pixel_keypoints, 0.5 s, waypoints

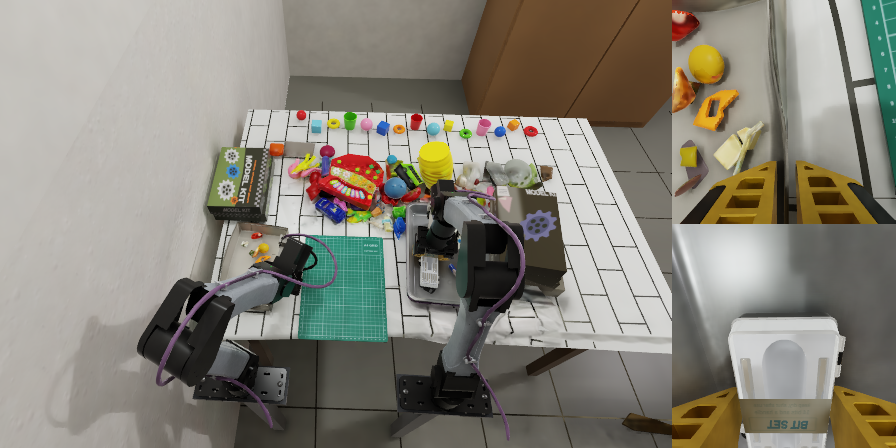R 257 82 1060, -2 52 85, 99 14 -7, 46. L -146 132 1019, -17 1 99, 95 26 16, 7. Camera 946, 1 -55 -83

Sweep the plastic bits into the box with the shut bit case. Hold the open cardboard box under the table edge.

R606507484580537487609544485 L446585478452578481438574480
